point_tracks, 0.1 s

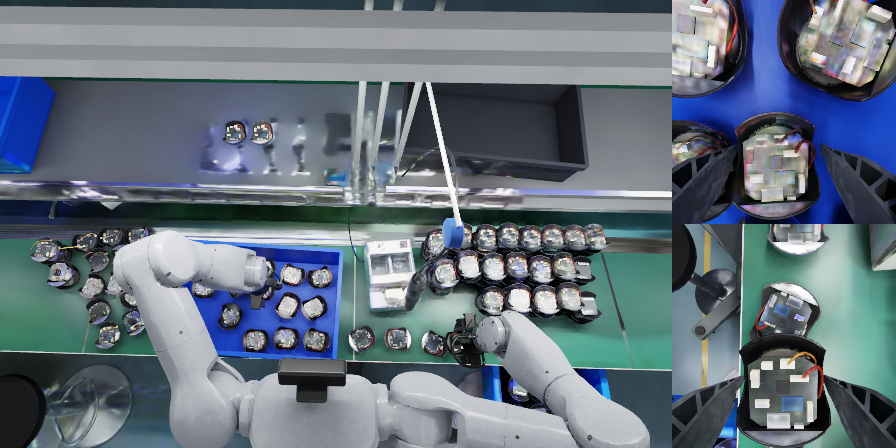R 348 341 1127, -18 34 92, -1 -94 35, 64. L -232 211 1237, 1 35 94, -6 94 -35, 70. Camera 1254, -1 -35 -94
0: (478.8, 339.7, 1.017)
1: (459.0, 358.2, 1.113)
2: (455.5, 327.6, 1.142)
10: (254.6, 282.9, 1.125)
11: (260.7, 305.2, 1.222)
12: (264.2, 276.8, 1.253)

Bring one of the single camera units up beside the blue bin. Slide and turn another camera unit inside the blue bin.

0: (477.4, 338.8, 1.017)
1: (456.8, 354.6, 1.115)
2: (454.3, 329.0, 1.140)
10: (254.4, 282.9, 1.125)
11: (260.6, 305.0, 1.222)
12: (264.2, 276.9, 1.253)
